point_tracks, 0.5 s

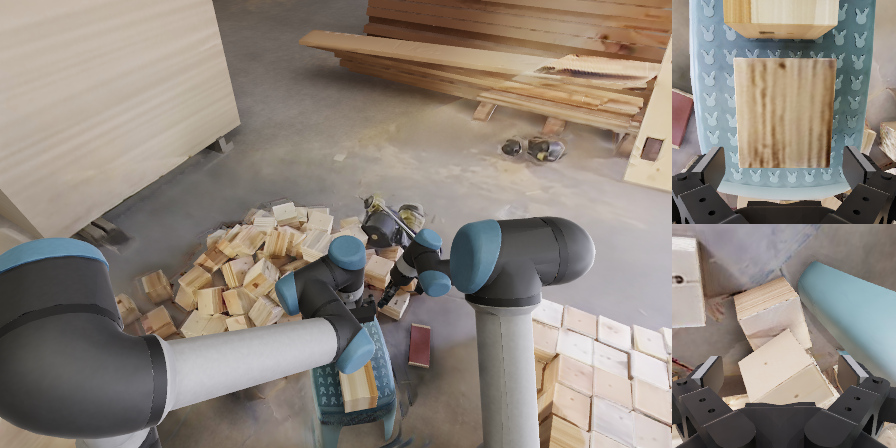R 164 249 1183, -38 71 59, -41 44 -80, 85. L 27 257 902, 1 70 71, -98 13 -11, 85. Camera 1226, -2 -71 -71
0: (401.3, 275.0, 1.112)
1: (388.5, 288.1, 1.225)
2: (379.4, 306.9, 1.141)
10: (346.8, 297.4, 0.817)
11: (326.4, 326.4, 0.896)
12: (366.0, 319.7, 0.908)

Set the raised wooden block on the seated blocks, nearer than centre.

0: (386.8, 281.0, 1.095)
1: (376.5, 295.5, 1.205)
2: (356.8, 305.5, 1.132)
10: (346.8, 297.3, 0.817)
11: (326.4, 326.4, 0.896)
12: (366.0, 319.7, 0.909)
